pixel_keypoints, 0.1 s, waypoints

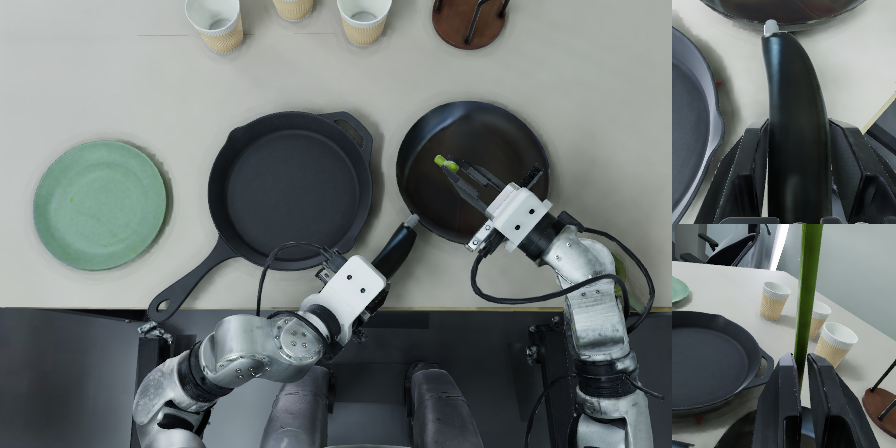R 128 -60 717, -74 -64 24, 62 -77 -15, 6. L 49 67 801, 56 -39 73, 71 69 -17, 31. Camera 865, -3 -20 -98

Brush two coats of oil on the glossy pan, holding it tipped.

R681510546591423545602403547 L483657501545591504534574497
